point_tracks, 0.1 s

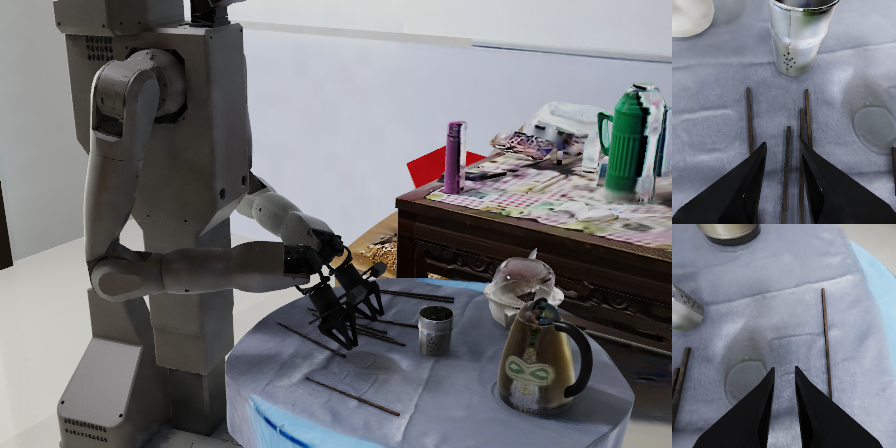R 33 271 1780, 52 85 -9, -57 26 -78, 23. L 103 230 1991, 60 80 -9, -51 29 -81, 39. Camera 941, 0 -94 -34
0: (323.4, 298.2, 1.790)
1: (356.0, 340.1, 1.797)
2: (345.5, 347.4, 1.763)
10: (348.2, 276.6, 2.001)
11: (371.0, 319.1, 1.967)
12: (381.9, 310.2, 2.015)

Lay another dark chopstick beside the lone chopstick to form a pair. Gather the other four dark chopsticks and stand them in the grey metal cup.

0: (316.2, 296.5, 1.830)
1: (349.3, 336.4, 1.839)
2: (339.1, 344.1, 1.804)
10: (348.4, 276.3, 2.002)
11: (372.0, 318.5, 1.968)
12: (382.7, 309.3, 2.017)
